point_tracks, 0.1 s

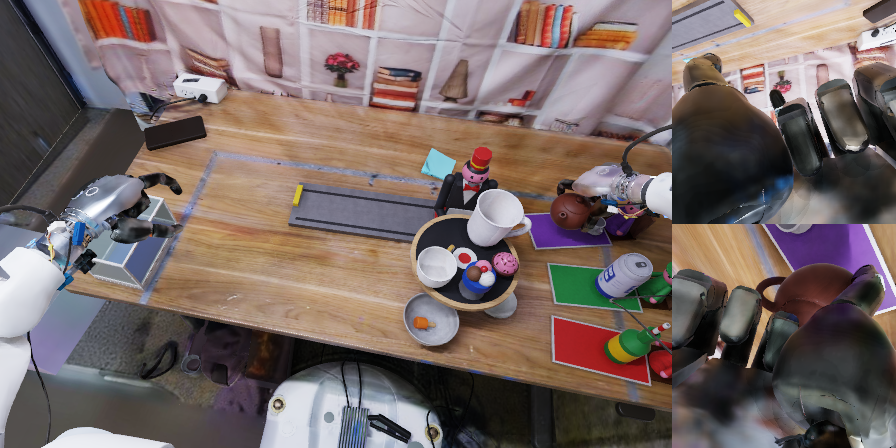R 557 -30 963, -7 56 83, 19 82 -54, 85, tips 33 -119 242, 31 -224 241, 36 -145 142, 59 -145 137, 72 -151 118. L -289 -22 747, 46 20 87, -16 -94 30, 58, tips -50 140 227, -49 210 224, -21 160 127, 2 159 126, 18 171 111. Camera 884, 0 -55 -84
0: (610.3, 177.1, 0.864)
1: (567.5, 193.3, 0.991)
2: (590.4, 230.0, 0.934)
3: (0.033, -0.119, 0.242)
4: (0.031, -0.224, 0.241)
5: (0.036, -0.145, 0.142)
6: (0.059, -0.145, 0.137)
7: (0.072, -0.151, 0.118)
10: (112.1, 193.9, 0.643)
11: (173.1, 191.2, 0.759)
12: (175.0, 232.2, 0.735)
13: (-0.050, 0.140, 0.227)
14: (-0.049, 0.210, 0.224)
15: (-0.021, 0.160, 0.127)
16: (0.002, 0.159, 0.126)
17: (0.018, 0.171, 0.111)

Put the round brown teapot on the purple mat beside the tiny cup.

0: (603.5, 185.1, 0.891)
1: (567.0, 207.1, 1.007)
2: (579.4, 228.2, 0.973)
10: (112.1, 193.9, 0.643)
11: (173.0, 190.7, 0.759)
12: (174.9, 232.7, 0.735)
